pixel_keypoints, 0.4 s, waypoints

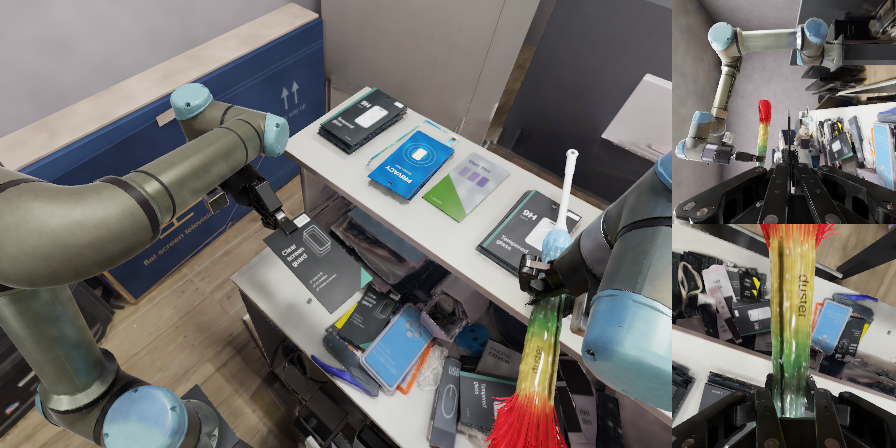R 300 110 534, 7 47 88, -91 -32 25, 36. L -89 9 713, 67 62 -42, -2 57 82, 3. Camera 913, 0 -59 -81

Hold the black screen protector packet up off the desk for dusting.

R821594467764640483750642455 L420413474452482474451475479
